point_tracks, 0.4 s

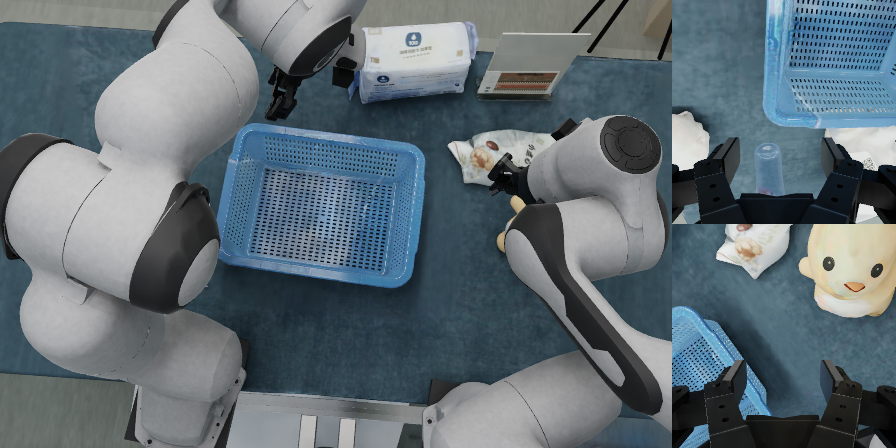R 270 -32 1085, -15 16 98, 71 70 -1, 55. L -102 -210 1170, -38 37 85, -4 91 -42, 60. Camera 1288, 0 -29 -96
0: (546.8, 186.1, 0.968)
1: (495.1, 186.1, 1.085)
2: (530.1, 220.2, 1.084)
10: (298.5, 54.7, 1.068)
11: (272.4, 117.0, 1.153)
12: (276.4, 76.6, 1.186)

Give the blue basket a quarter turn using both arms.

0: (515.6, 175.4, 0.970)
1: (460.8, 187.9, 1.083)
2: (501.4, 215.3, 1.084)
10: (337.7, 63.7, 1.115)
11: (295.5, 119.1, 1.187)
12: (301.8, 81.7, 1.225)
